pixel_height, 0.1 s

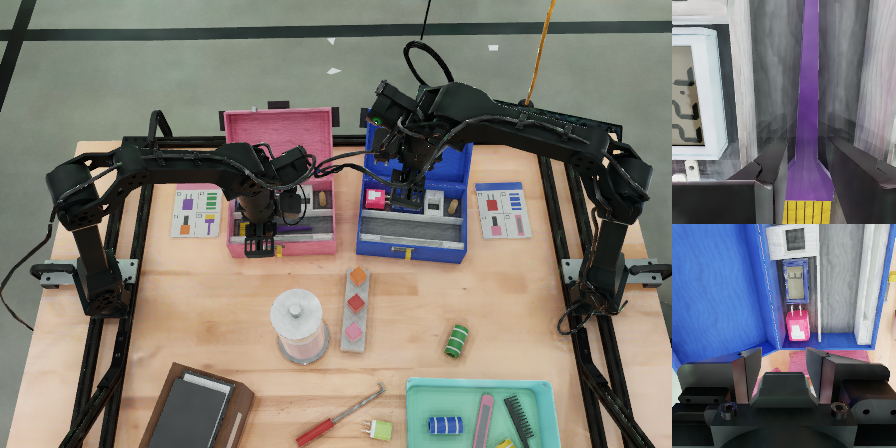R 115 860 503, -15 97 20, -22 16 -96, 37. L -156 993 451, 2 100 2, 4 2 -100, 19. Camera 1033, -1 91 42, 100 1 0

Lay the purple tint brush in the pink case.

R405170173500500500499 L265227040500500501507
